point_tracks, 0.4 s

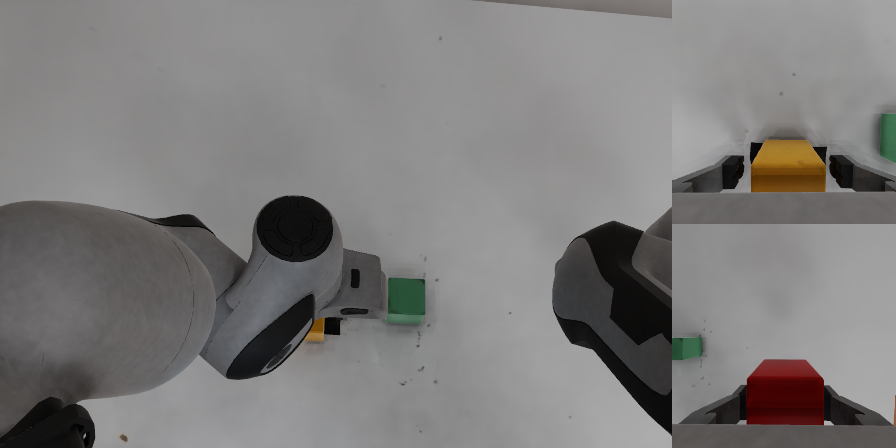R 324 77 756, 0 38 93, 100 4 -1, 48. L -38 110 891, -1 38 93, 100 4 -1, 77. Camera 898, 0 -38 -93
0: (688.9, 258.5, 0.645)
1: (605.3, 293.8, 0.757)
2: (668.2, 296.6, 0.756)
10: (302.4, 281.9, 0.780)
11: (344.1, 312.2, 0.891)
12: (268.1, 308.8, 0.892)

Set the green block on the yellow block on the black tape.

0: (689.1, 258.5, 0.645)
1: (625.7, 294.6, 0.756)
2: (648.0, 295.7, 0.756)
10: (316.2, 263.0, 0.727)
11: (359.3, 297.7, 0.837)
12: (277.4, 294.1, 0.839)
